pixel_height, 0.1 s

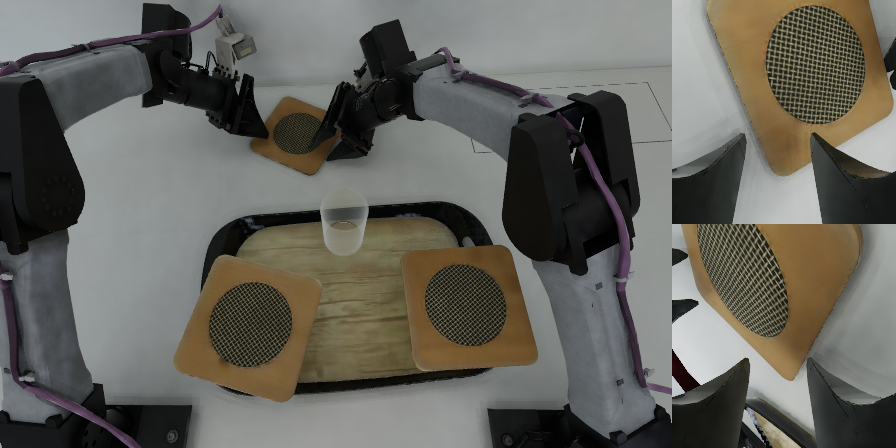R -27 550 398, -66 73 19, 71 68 -16, 43. L -155 548 444, 72 65 26, 61 -41 -68, 49. Camera 576, -1 92 40, 100 1 0

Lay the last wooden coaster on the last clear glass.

R322149021499498499501 L260130024498498502501
